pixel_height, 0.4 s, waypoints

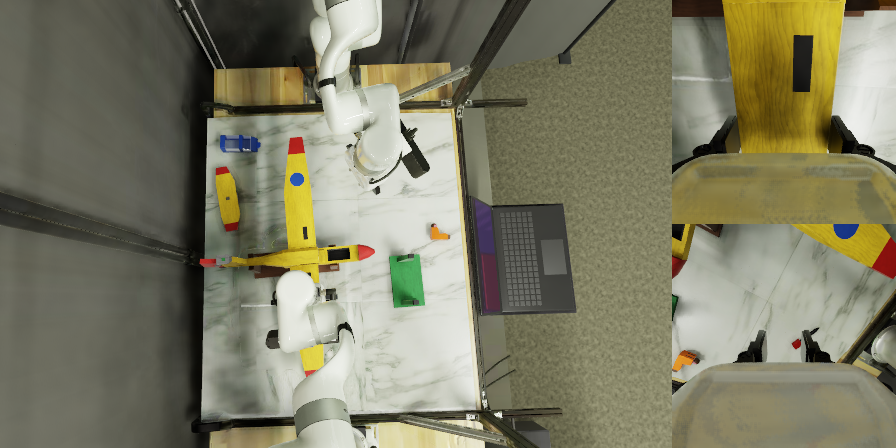R 61 1037 308, -9 99 9, -52 -13 84, 36. L -74 1154 -7, 1 100 -9, 100 -1 9, 76. Camera 1284, 0 98 17, 100 0 0

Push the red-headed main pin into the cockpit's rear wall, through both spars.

R376173143494550511501 L307302129500500500459
